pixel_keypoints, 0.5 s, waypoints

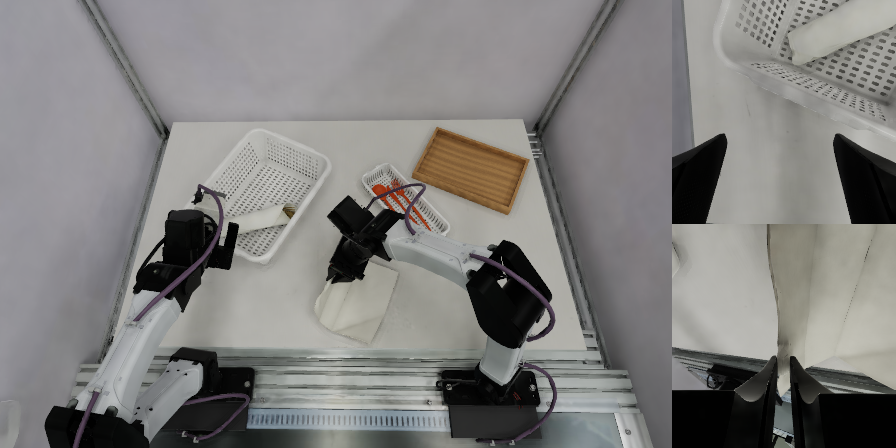R -6 118 950, -34 33 88, 85 51 14, 9. L -293 44 918, -11 -35 93, 96 21 19, 85. Camera 983, -3 -48 -87

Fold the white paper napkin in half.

R553572477515580469522586473 L358565500
